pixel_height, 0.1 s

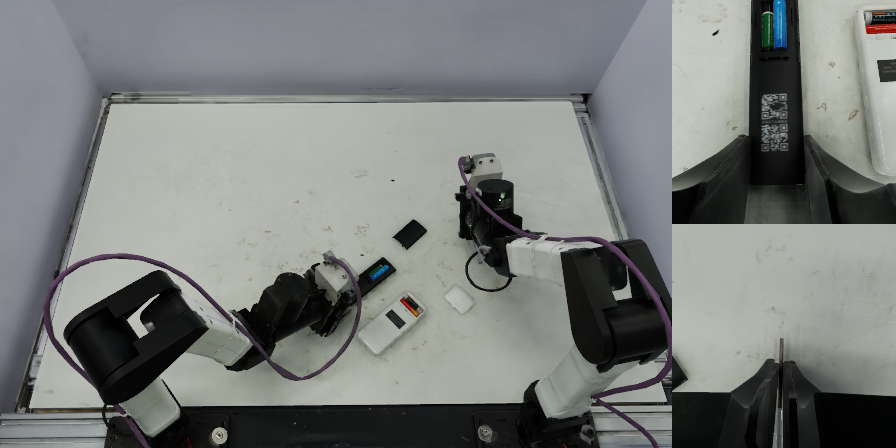R 260 909 568, -7 58 81, 99 -4 11, 2. L 5 928 391, 69 45 56, 63 0 -78, 40. Camera 947, 0 86 51, 100 0 0

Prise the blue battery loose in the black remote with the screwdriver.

R466204046518504506498 L332311000493499509480
